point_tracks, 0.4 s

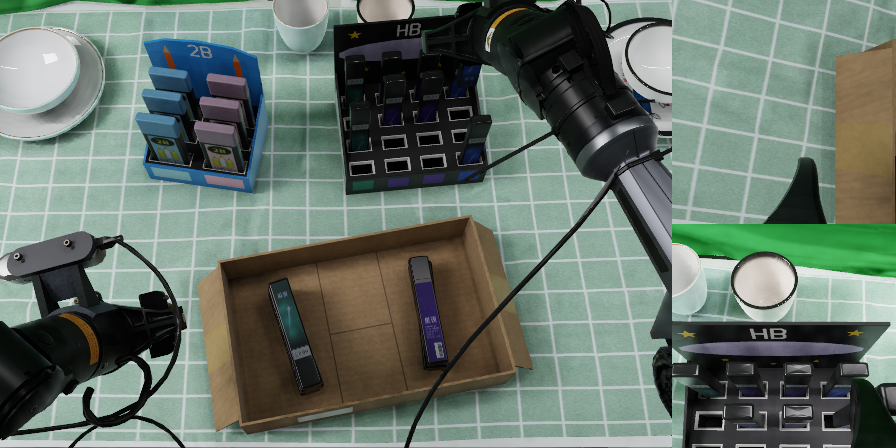R 149 -202 762, -6 -33 94, 99 -12 2, 22. L -188 96 704, 15 0 99, 96 -25 -15, 63. Camera 851, -1 -39 -92
0: (515.6, 37.1, 0.649)
1: (462.0, 28.3, 0.761)
2: (502.8, 23.5, 0.762)
10: (72.3, 346.2, 0.585)
11: (176.7, 315.3, 0.697)
12: (96.2, 335.4, 0.710)

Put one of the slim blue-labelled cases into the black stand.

0: (513.7, 49.0, 0.680)
1: (472.6, 39.4, 0.793)
2: (491.2, 37.7, 0.794)
10: (70.3, 343.9, 0.583)
11: (175.7, 308.8, 0.695)
12: (94.0, 328.8, 0.708)
